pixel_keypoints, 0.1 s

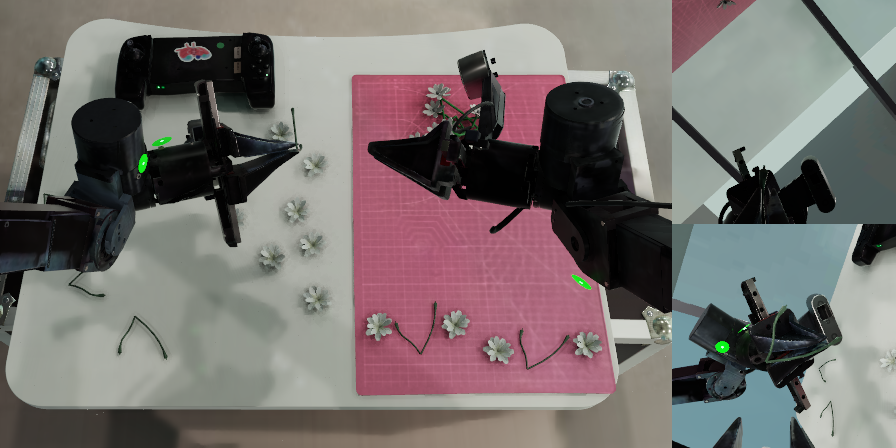R 45 -68 698, -93 -19 31, 29 11 95, 22. L -49 -78 766, 93 -23 30, -13 -94 -31, 3. Camera 845, 1 -42 -91

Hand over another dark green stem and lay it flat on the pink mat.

R657406495527359486534374482 L362428489474372470478398468
